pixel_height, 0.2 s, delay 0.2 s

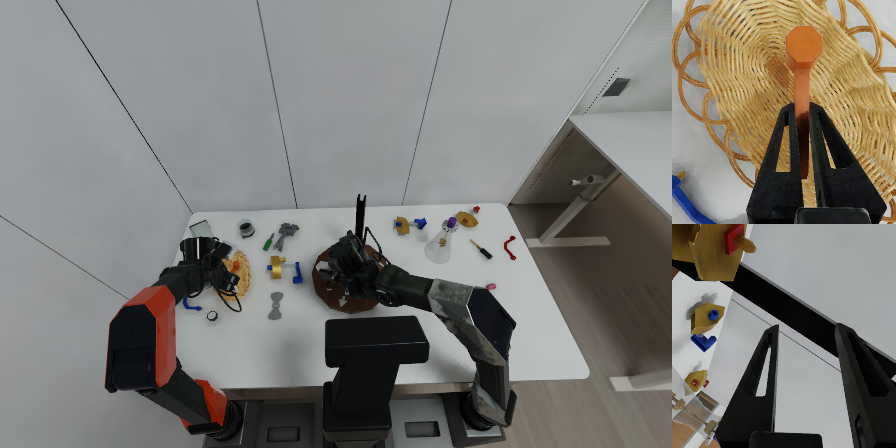R 31 645 454, -4 37 93, -42 -85 32, 33. L -339 771 414, 4 86 51, 92 17 -36, 7. Camera 831, -2 79 62, 100 2 0

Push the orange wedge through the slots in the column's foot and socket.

R353239189492504531501 L227275072500500500493
